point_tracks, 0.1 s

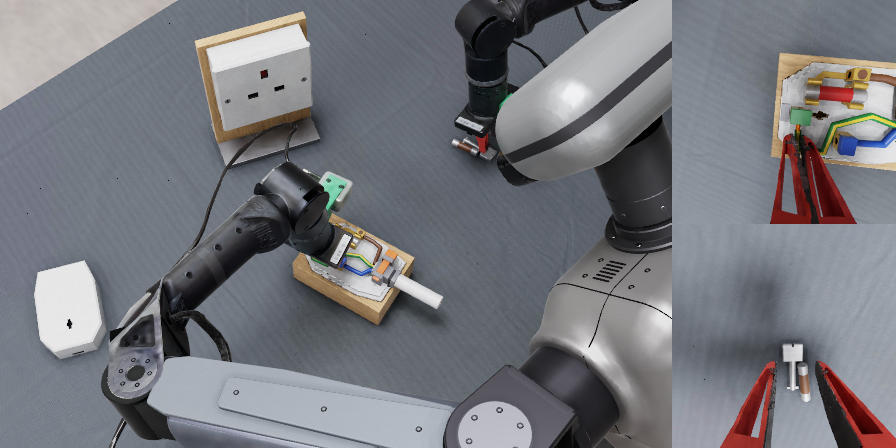R 243 -133 1329, 16 59 79, -61 69 -39, 31. L -29 37 1191, 10 28 95, 88 42 -22, 5. Camera 1132, 0 -49 -87
0: (487.4, 85.8, 1.234)
1: (497.5, 130.1, 1.339)
2: (480.3, 150.9, 1.319)
10: (304.1, 226.4, 1.077)
11: (323.3, 253.9, 1.189)
12: (308.0, 246.4, 1.194)

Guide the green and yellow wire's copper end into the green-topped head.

0: (487.4, 85.8, 1.234)
1: (497.3, 130.4, 1.338)
2: (480.5, 150.7, 1.319)
10: (304.5, 225.8, 1.078)
11: (322.9, 251.8, 1.190)
12: (310.7, 245.9, 1.195)
